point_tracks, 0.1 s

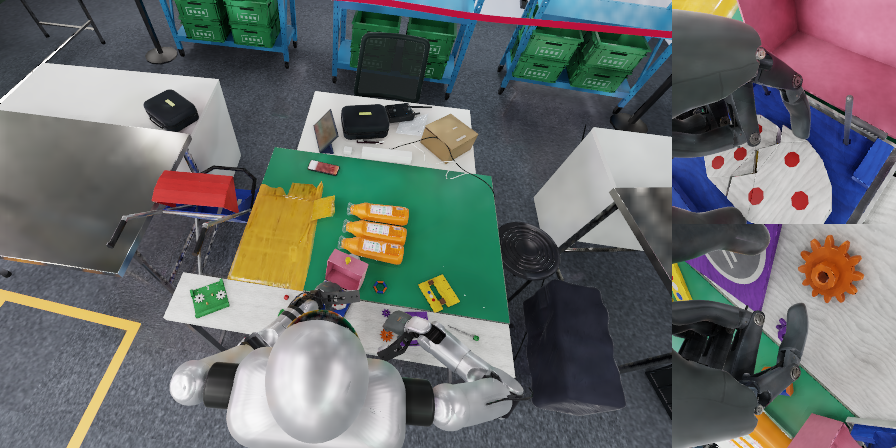R 215 417 1271, -4 54 84, -83 -49 27, 37, tips 16 98 123, 8 135 140, -4 97 79, -24 102 82, -45 98 76. L 3 312 1362, 33 58 74, -45 79 -42, 55, tips -4 -85 131, -7 -145 145, -11 -95 78, -31 -98 78, -52 -94 71. Camera 1341, 3 -54 -84
0: (399.0, 324.8, 1.170)
1: (399.2, 338.1, 1.264)
2: (386.1, 329.4, 1.279)
3: (0.016, 0.098, 0.123)
4: (0.008, 0.135, 0.140)
5: (-0.004, 0.097, 0.079)
6: (-0.024, 0.102, 0.082)
7: (-0.045, 0.098, 0.076)
10: (326.6, 287.8, 1.272)
11: (332.6, 309.1, 1.346)
12: (340.9, 292.7, 1.378)
13: (-0.004, -0.085, 0.131)
14: (-0.007, -0.145, 0.145)
15: (-0.011, -0.095, 0.078)
16: (-0.031, -0.098, 0.078)
17: (-0.052, -0.094, 0.071)

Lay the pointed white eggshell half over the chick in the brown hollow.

0: (399.0, 324.7, 1.170)
1: (399.4, 338.2, 1.263)
2: (385.9, 329.3, 1.279)
4: (0.008, 0.134, 0.140)
10: (325.8, 287.6, 1.275)
11: (333.7, 304.2, 1.358)
12: (337.4, 296.9, 1.372)
13: (-0.004, -0.085, 0.132)
